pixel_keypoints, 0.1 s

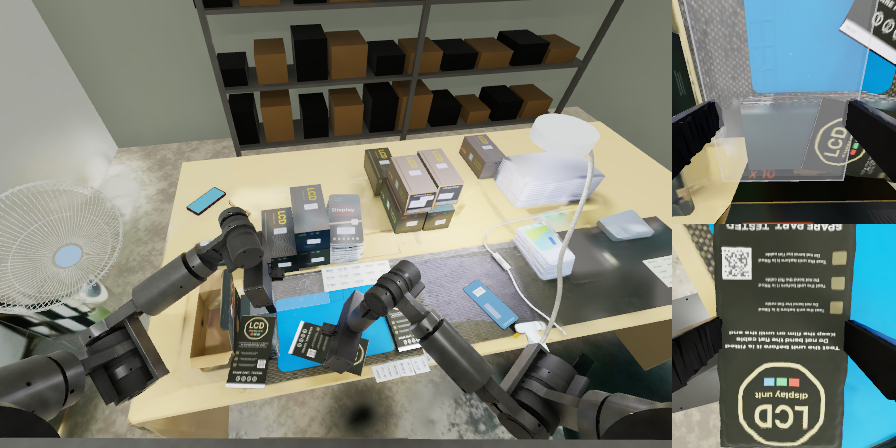R -9 317 831, -30 57 76, 29 -70 65, 84. L -175 189 867, 10 66 74, 17 73 -67, 88. Base. Camera 891, 0 -68 -74

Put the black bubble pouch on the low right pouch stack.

R528649506503691519520645505 L423567500437629503435581497
